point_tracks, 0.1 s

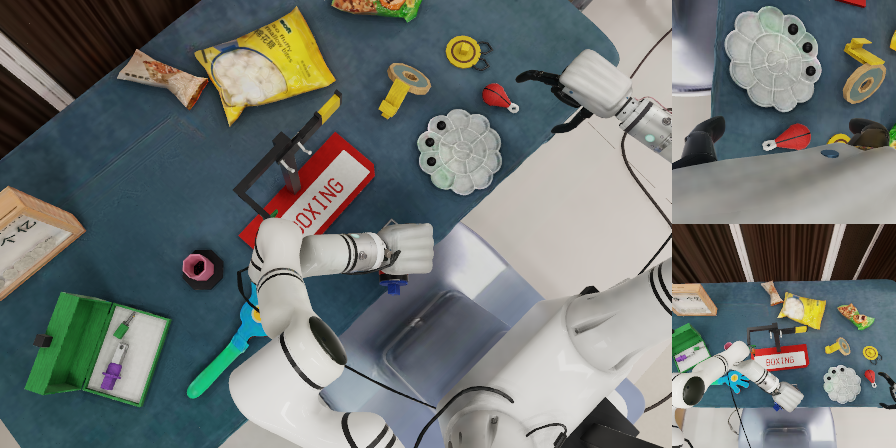R 358 -209 961, -55 18 82, -65 -70 -28, 105, tips -2 71 141, -9 166 143, -18 69 92, -34 75 80, -51 77 69. L 100 66 970, -17 27 95, 98 0 18, 50, tips 0 91 126, 16 135 147, 20 69 88, 37 74 78, 53 77 69. Camera 1052, 1 -19 -98
0: (603.8, 78.1, 0.863)
1: (558.4, 132.0, 0.979)
2: (519.4, 77.9, 0.944)
3: (-0.002, 0.071, 0.141)
4: (-0.009, 0.166, 0.143)
5: (-0.018, 0.069, 0.092)
6: (-0.034, 0.075, 0.080)
7: (-0.051, 0.077, 0.069)
10: (413.2, 245.1, 0.856)
11: (411.2, 261.0, 0.976)
12: (373.3, 261.2, 0.964)
13: (0.000, 0.091, 0.126)
14: (0.016, 0.135, 0.147)
15: (0.020, 0.069, 0.088)
16: (0.037, 0.074, 0.078)
17: (0.053, 0.077, 0.069)

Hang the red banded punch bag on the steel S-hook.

0: (603.8, 78.1, 0.863)
1: (558.4, 132.0, 0.979)
2: (519.3, 77.9, 0.944)
10: (410.2, 234.3, 0.855)
11: (401.0, 254.8, 0.969)
12: (390.1, 256.5, 0.966)
